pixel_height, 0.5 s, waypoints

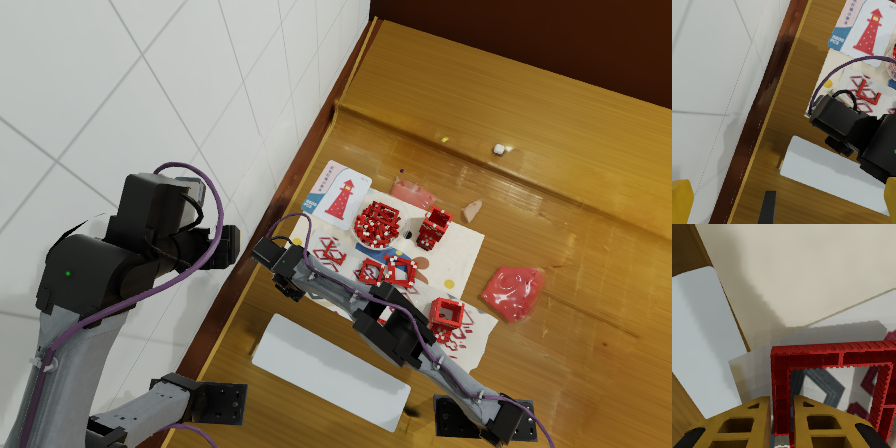R -81 980 216, 1 100 8, 66 -7 75, 7. L -221 588 206, 3 88 48, 100 -1 -5, 93. Camera 997, 1 93 36, 100 -1 0

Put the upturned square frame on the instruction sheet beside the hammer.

R301284014500500500526 L198237409
